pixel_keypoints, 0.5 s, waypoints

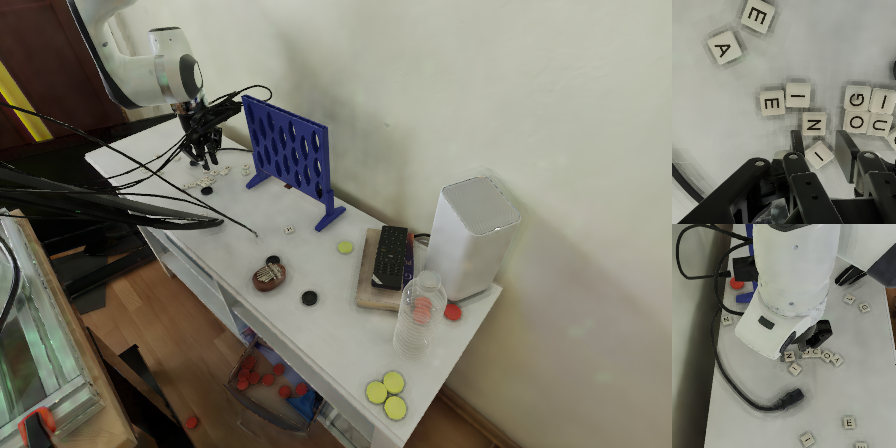R -364 -176 968, 0 71 71, -50 61 -61, 28. Camera 569, -3 -72 -69

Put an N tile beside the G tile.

R366362514383412508373423514
